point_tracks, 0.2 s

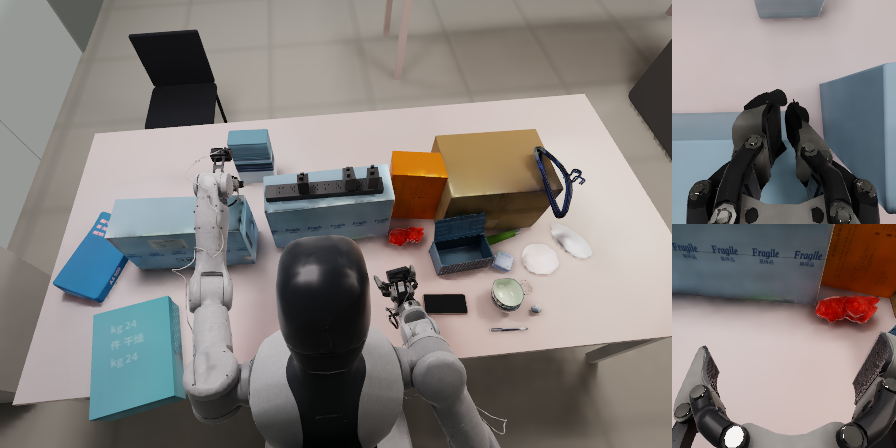R 190 158 1298, -24 -68 69, 97 -24 10, 120. L -362 -144 1372, 0 -14 99, 100 -4 0, 0. Camera 1401, -2 -51 -86
0: (404.9, 299.8, 1.216)
1: (372.2, 276.0, 1.291)
2: (411.5, 265.6, 1.305)
10: (225.5, 185.1, 1.253)
11: (237.7, 183.8, 1.372)
12: (232.1, 184.0, 1.372)

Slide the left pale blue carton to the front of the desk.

10: (225.4, 185.0, 1.254)
11: (237.6, 183.6, 1.373)
12: (232.0, 183.8, 1.373)
